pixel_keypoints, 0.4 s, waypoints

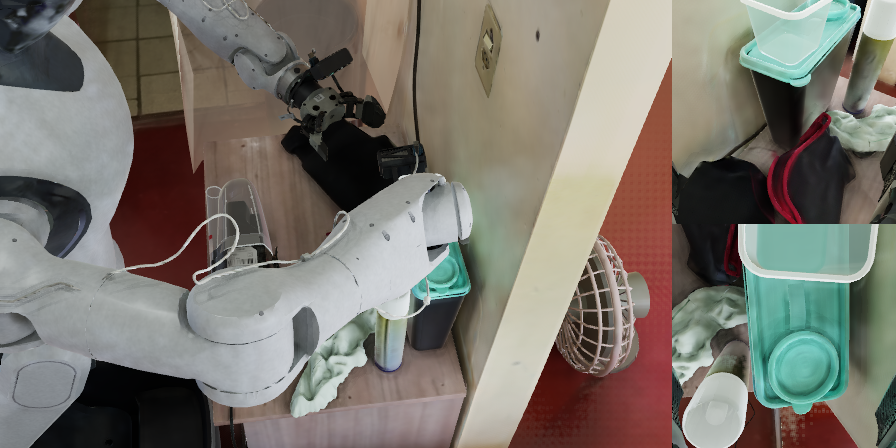R 133 13 1237, 8 9 99, 98 -18 -6, 120. L 37 -145 1382, 67 64 -38, -74 53 -42, 119. Camera 1257, 0 -62 -79

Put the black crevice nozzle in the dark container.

R552513461510530469606515460 L476315500490406499551346501
